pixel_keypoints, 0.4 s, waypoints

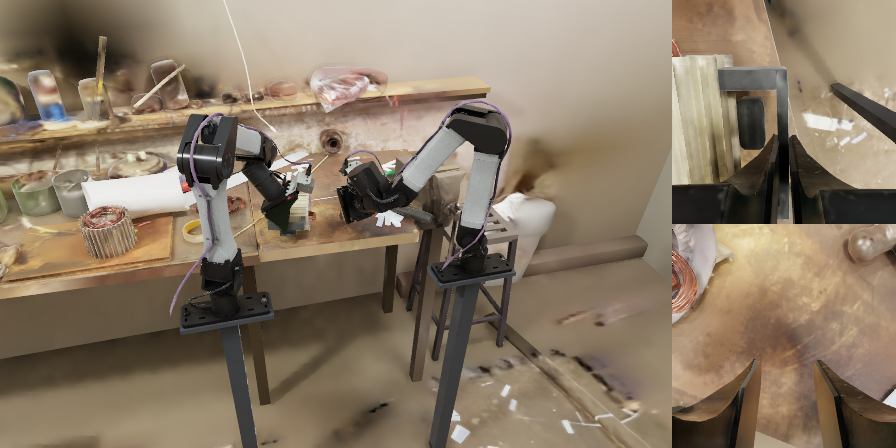R 34 -32 1384, -47 -5 88, 84 -33 43, 38. L -135 2 1311, 56 70 43, -4 55 -84, 7. Camera 817, 0 -82 -57

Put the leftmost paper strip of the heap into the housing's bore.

R535490493520480508536477494 L422454500450504503451499498
